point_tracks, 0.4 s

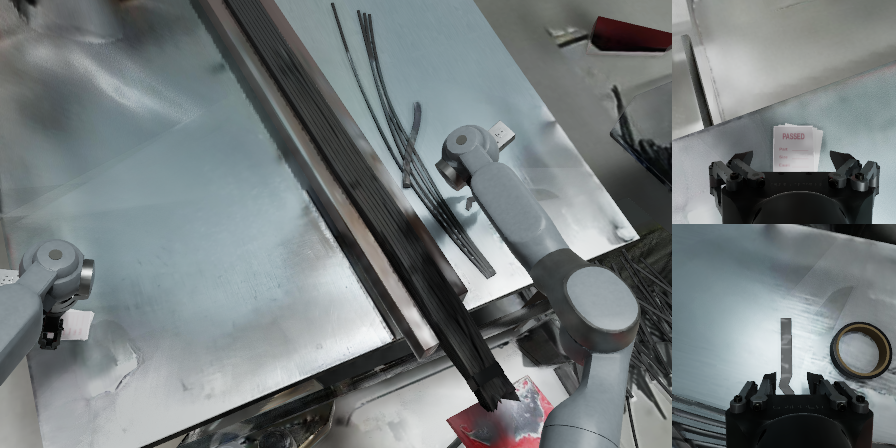R 315 -74 1298, 30 17 94, 62 71 -33, 37. L -553 192 1174, -40 39 83, -2 -91 42, 92. Camera 1197, 0 -43 -90
0: (476.5, 176.6, 1.186)
1: (471.8, 181.2, 1.308)
2: (490.2, 199.3, 1.289)
10: (54.8, 304.8, 1.075)
11: (59.4, 294.7, 1.198)
12: (49.5, 350.2, 1.151)

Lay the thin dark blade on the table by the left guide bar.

0: (480.2, 173.8, 1.201)
1: (475.6, 178.7, 1.323)
2: (493.7, 196.4, 1.304)
10: (49.6, 303.4, 1.087)
11: (54.3, 294.5, 1.210)
12: (44.7, 349.0, 1.162)
